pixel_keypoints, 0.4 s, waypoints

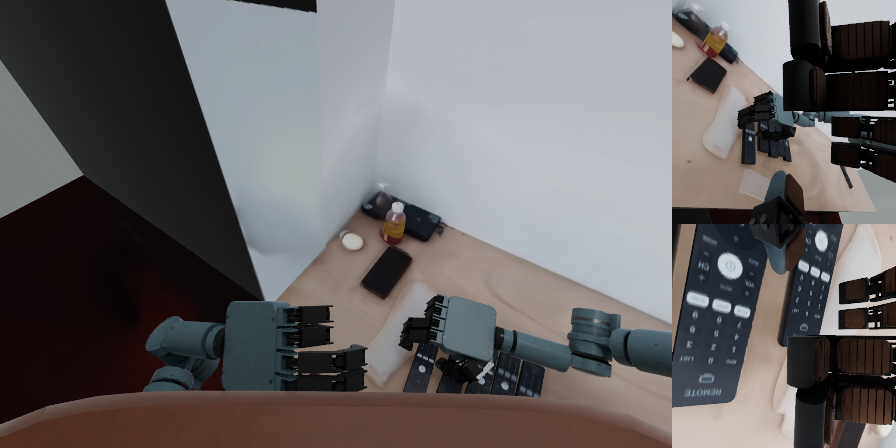R 196 273 684, -6 65 75, 72 55 -42, 53, tips -73 -70 110, -85 -135 118, -62 -146 116, -14 -81 62, 6 -92 53. L -3 201 437, 61 29 74, 76 -48 -44, 45, tips -74 76 107, -79 131 114, -56 142 112, -12 83 61, 8 92 53. Base. Camera 712, 0 -68 -73

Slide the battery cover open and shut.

R602656513571671512601711508t500500500r500500500 L431727500516710502482727498t500499501r500500500l500500500
